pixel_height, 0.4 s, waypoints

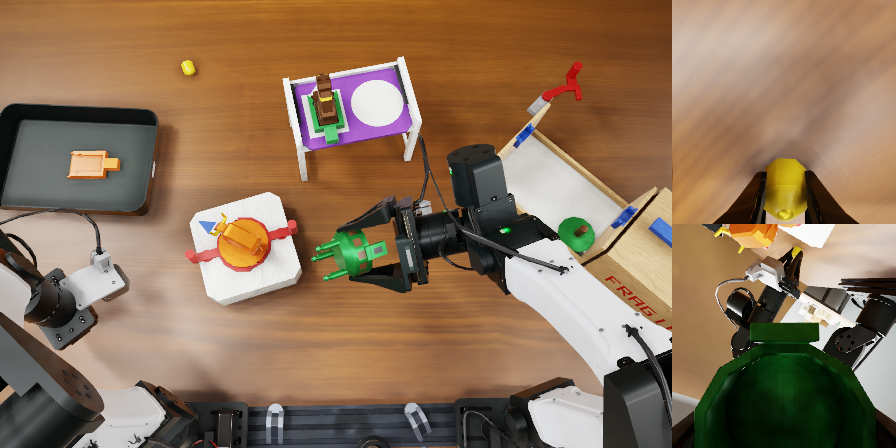R 21 720 191, -96 26 -14, 25 48 -84, 64. L -395 886 129, -1 100 -1, 63 0 -77, 20. Camera 903, 0 95 30, 100 0 0

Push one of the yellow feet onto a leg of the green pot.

R352252182500500500488 L079313026501500499487
